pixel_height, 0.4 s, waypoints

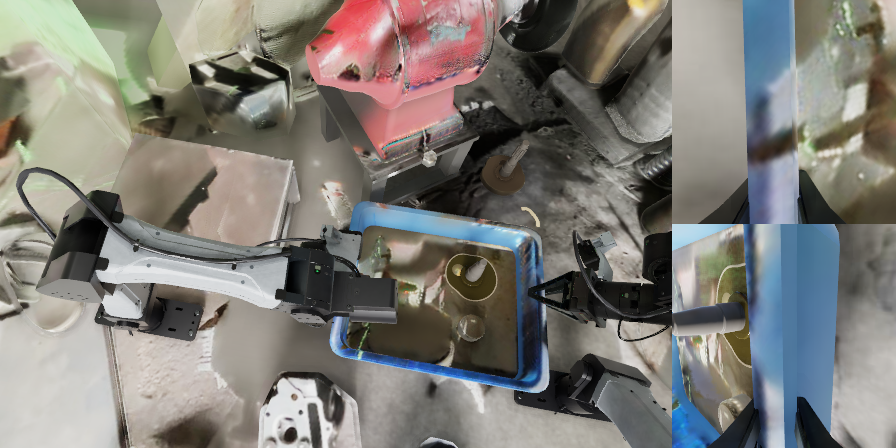R 346 676 168, -68 69 26, 67 73 -17, 17. L 17 690 180, 20 93 32, 97 -16 -16, 18. Camera 806, 0 91 40, 100 0 0

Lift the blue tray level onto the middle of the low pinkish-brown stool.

R552278187510499505483 L347273175510499494482
